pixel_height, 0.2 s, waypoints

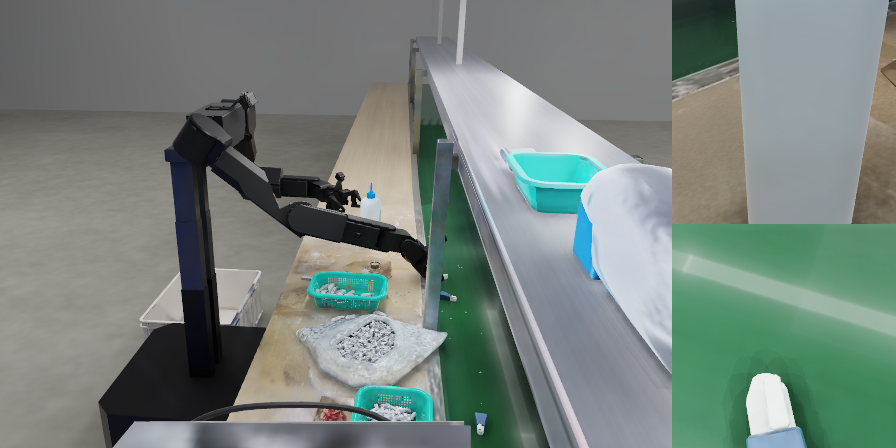R 315 781 1674, 67 73 15, 22 1 -98, 46. L 62 695 2082, 65 15 -74, -75 -3 -66, 95. Camera 788, 0 34 94, 100 0 0

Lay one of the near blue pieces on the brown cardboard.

R437275007500501501497 L351204106500500498499
